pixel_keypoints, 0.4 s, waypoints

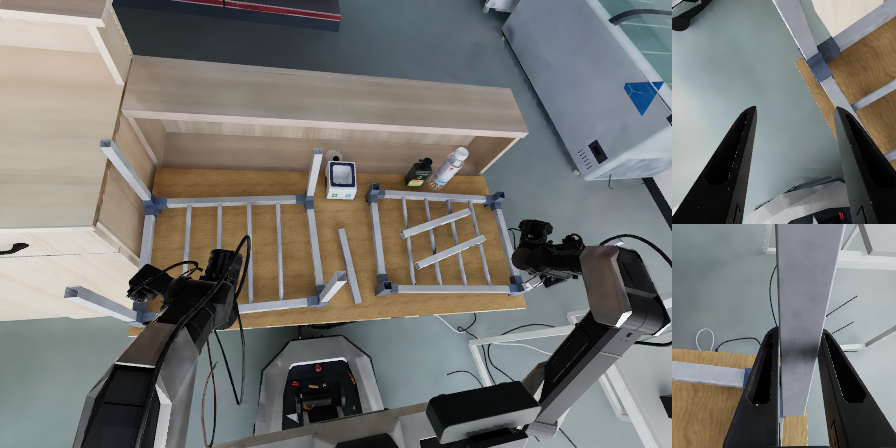R 610 130 872, 80 24 56, 16 81 -57, 20. L -339 168 595, -84 16 52, 31 -65 70, 44. Camera 947, 18 -41 -89

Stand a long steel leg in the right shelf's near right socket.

R699562510721567492724577505 L349650395340614441310648455
